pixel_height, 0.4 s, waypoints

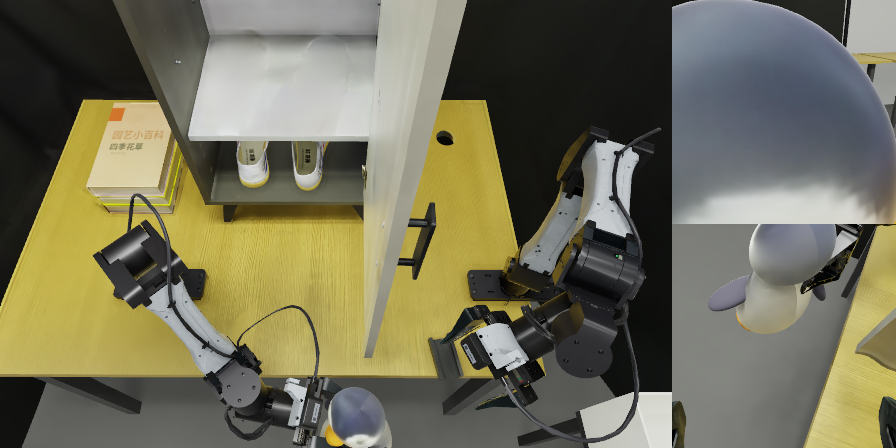R 192 694 156, -69 67 -28, -40 -3 91, 97. L 33 787 97, 98 -6 -20, -20 -1 -98, 61. Camera 998, 0 86 51, 100 0 0

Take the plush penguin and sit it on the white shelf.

R483370297498500495501 L329395265495494497460
